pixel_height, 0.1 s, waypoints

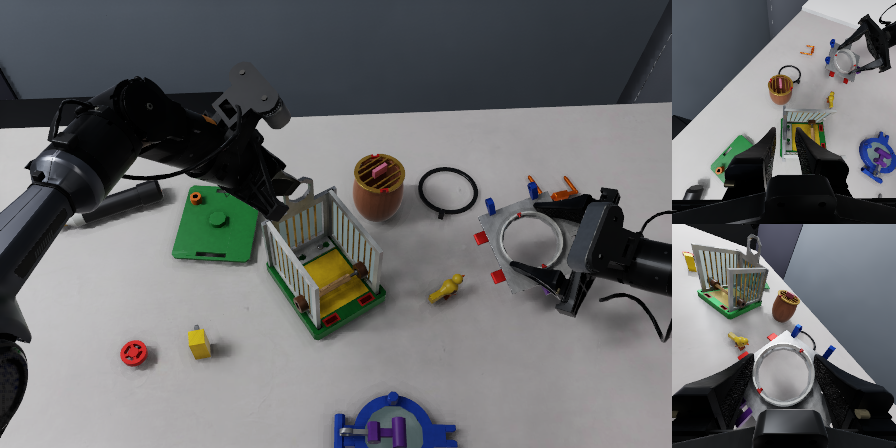R 254 619 425, -71 44 55, 43 -35 83, 78. L -65 528 452, 55 75 37, 55 0 -83, 25. Camera 719, 0 81 59, 100 0 0

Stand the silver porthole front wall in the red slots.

R516236131526478488459 L281176192501499500501
